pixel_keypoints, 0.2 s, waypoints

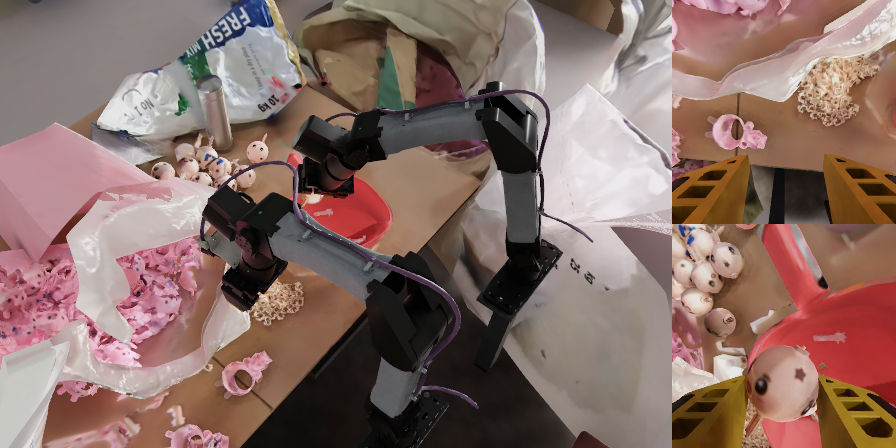R -46 -71 1318, -39 27 88, 92 10 38, 44. L -146 110 1117, -21 47 86, 55 -67 50, 48. Camera 1137, 0 -60 -80

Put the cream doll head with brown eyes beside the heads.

R499408497472441503481442490 L424550500429572501403618499
